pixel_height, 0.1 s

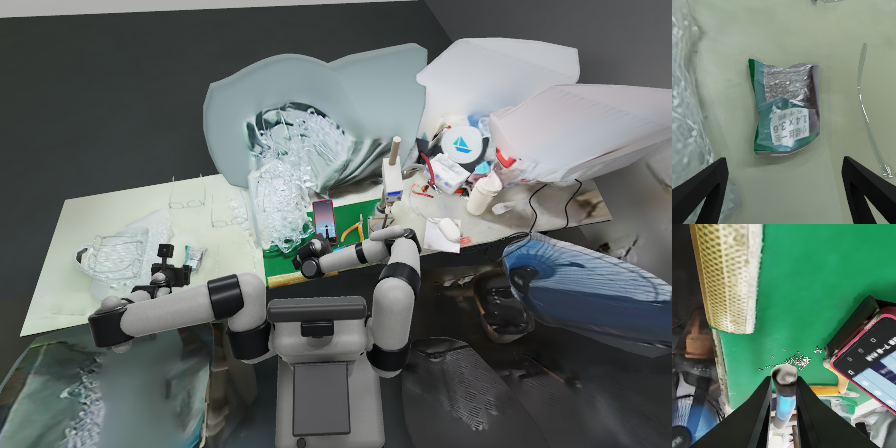R -20 1210 548, 40 88 25, -41 -7 91, 15. L -534 1176 477, 3 76 65, 100 1 -6, 72. Camera 1273, 0 88 48, 100 0 0

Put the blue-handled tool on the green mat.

R312254061501499501496 L180268096500500500501
